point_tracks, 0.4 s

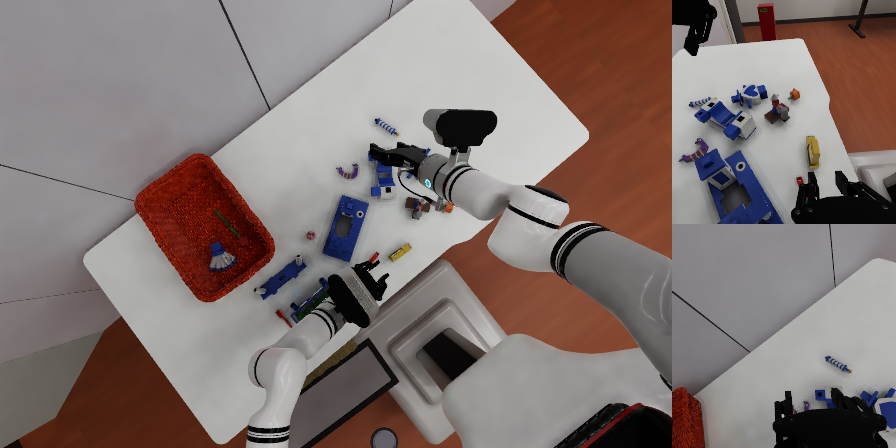R 103 -147 649, -37 -44 81, 93 -14 35, 54. L 95 106 738, 58 -34 74, 58 81 -7, 28. Camera 825, 0 -9 -100
0: (425.0, 167.6, 0.551)
1: (371.9, 149.9, 0.636)
2: (404.7, 147.8, 0.662)
10: (348.8, 299.3, 0.649)
11: (385.0, 280.6, 0.736)
12: (372.3, 262.8, 0.740)

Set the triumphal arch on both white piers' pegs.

0: (413.5, 178.0, 0.598)
1: (371.6, 161.6, 0.694)
2: (404.4, 159.0, 0.710)
10: (349.0, 299.3, 0.649)
11: (385.3, 280.8, 0.736)
12: (372.2, 262.5, 0.740)
